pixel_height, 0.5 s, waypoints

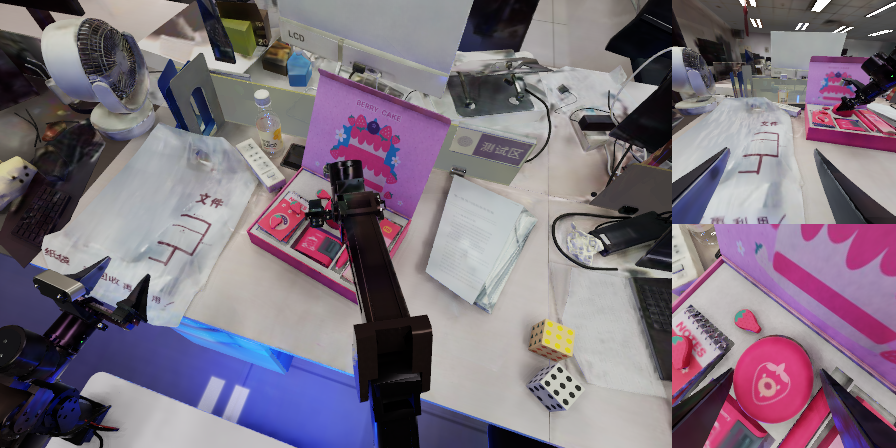R 13 673 450, -7 82 56, 99 0 13, 88. L -388 583 259, 37 6 93, 93 0 -38, 88. Camera 756, 0 85 52, 100 0 0

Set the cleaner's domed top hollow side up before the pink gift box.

R342210083501500500482
